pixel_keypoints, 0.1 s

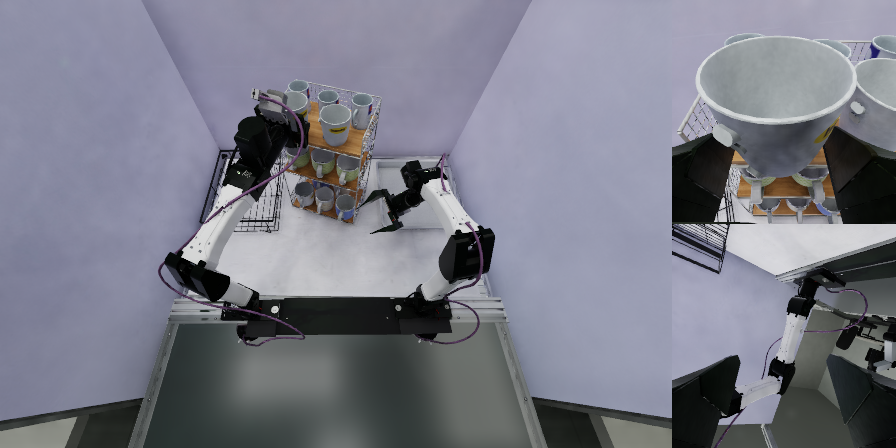R 111 -18 821, -75 42 51, 43 90 -12, 91. L -119 -294 710, 34 -85 40, 94 29 -17, 77. Camera 956, -1 -50 -87

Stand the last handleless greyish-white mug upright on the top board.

R565467500525468500542516499 L441392501468350504451343495
